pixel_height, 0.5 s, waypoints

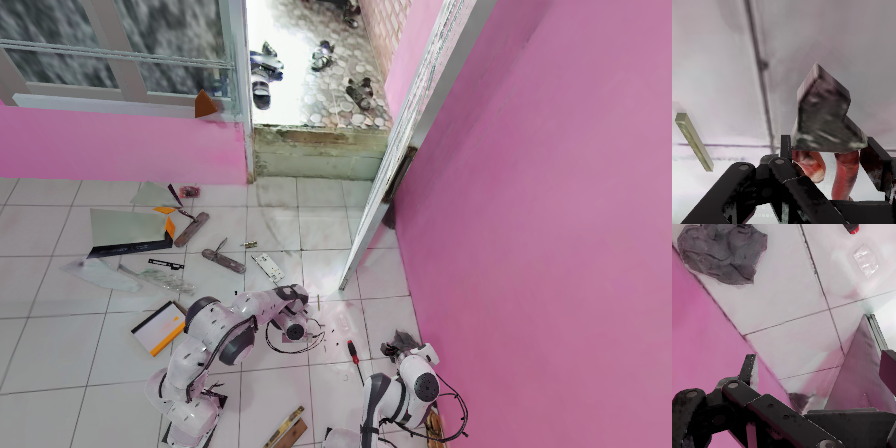R 433 1169 248, 12 88 47, -97 1 23, 87. L 65 1535 488, 3 85 53, -100 6 -5, 55. Camera 1565, 14 83 54, 99 -17 0

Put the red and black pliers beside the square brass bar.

L297310018501500500517
